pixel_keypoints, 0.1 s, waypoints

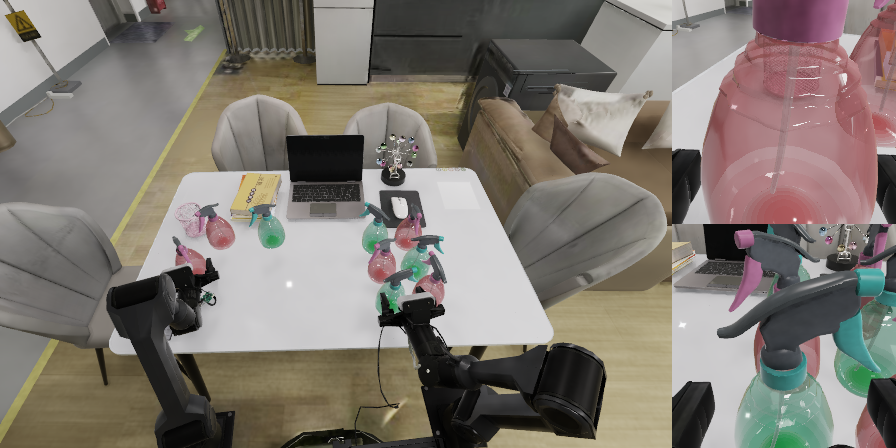R 169 184 804, -17 -52 84, 98 -15 11, 79. L -447 133 964, -31 -54 78, 95 -24 22, 89. Camera 864, 0 -66 -75

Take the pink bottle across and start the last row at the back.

R583669497545621501583608503 L354606500374558499340570501
